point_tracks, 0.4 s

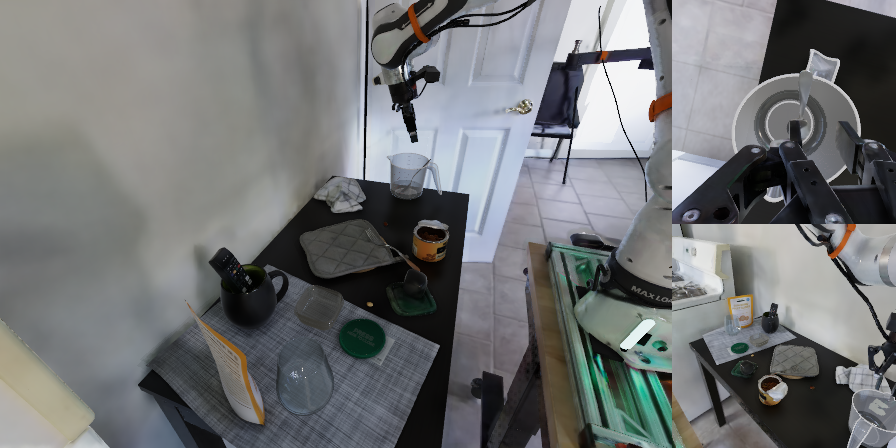R 239 -268 994, 33 81 47, -15 54 -83, 28. Camera 530, -3 -84 -55
0: (404.8, 97.5, 0.937)
1: (413.5, 134.2, 1.014)
2: (414.3, 139.2, 0.974)

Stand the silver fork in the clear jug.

0: (395.2, 109.2, 0.910)
1: (404.8, 146.8, 0.984)
2: (403.3, 152.4, 0.945)
